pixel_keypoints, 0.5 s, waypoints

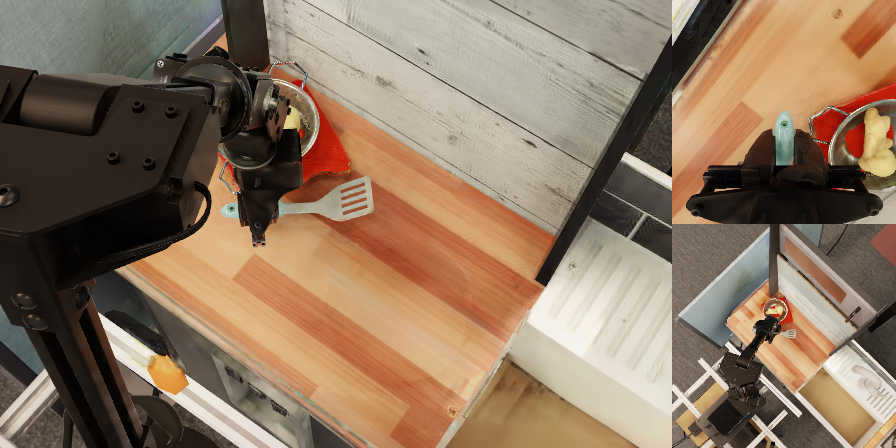R -63 -15 693, -1 43 90, -10 -90 43, 17. Camera 660, 0 -45 -89

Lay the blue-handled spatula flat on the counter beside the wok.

R479375536484504535482473524
